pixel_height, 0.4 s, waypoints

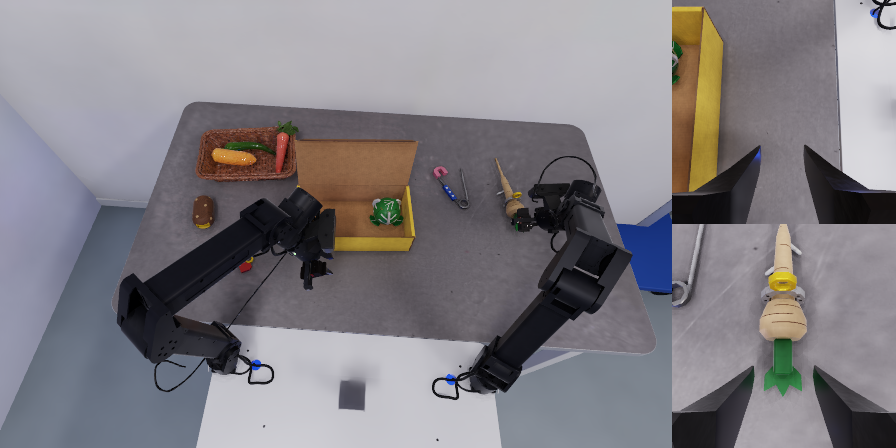R 544 895 542, -5 86 51, 100 1 8, 50. L -4 798 358, 52 85 -3, -3 -2 -100, 35. Camera 957, 1 86 50, 100 -2 0

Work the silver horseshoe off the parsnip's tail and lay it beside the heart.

R520218029500500501499 L328265159500500500501
